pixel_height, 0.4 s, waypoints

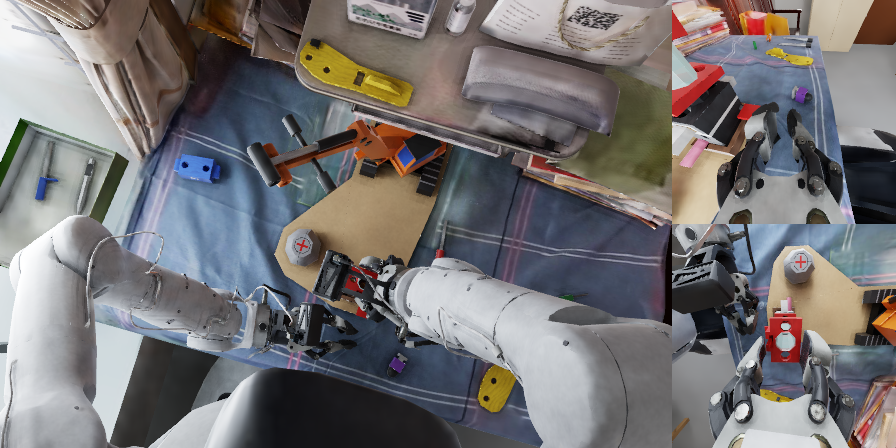R 50 1016 66, -39 91 16, 34 -1 94, 48. L 27 1133 -20, 98 18 -12, -12 0 -99, 11. Camera 1192, 0 99 16, 100 0 0

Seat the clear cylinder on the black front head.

R366284173501494499456 L351337059500500501499
